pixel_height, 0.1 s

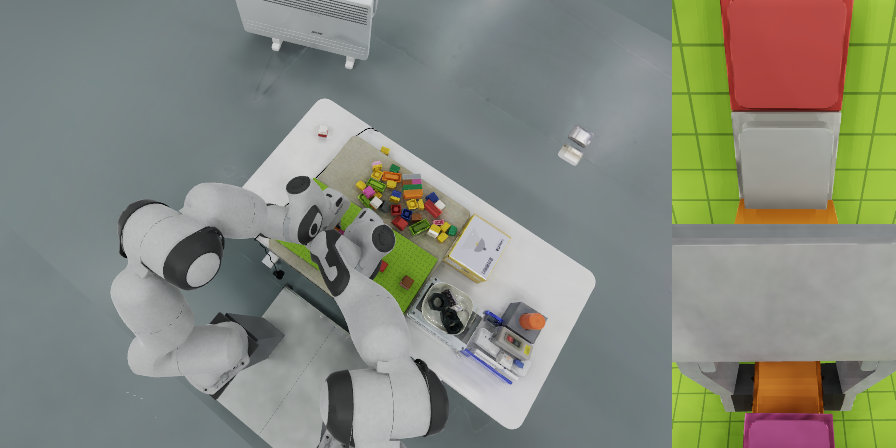R 27 1158 278, -33 91 23, 58 0 81, 31. L -5 1184 301, 33 91 -23, 58 -1 82, 31. Camera 1267, 0 96 27, 100 0 0

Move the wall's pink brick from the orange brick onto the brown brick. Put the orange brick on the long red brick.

R350241134500500500469 L333233081500500500469
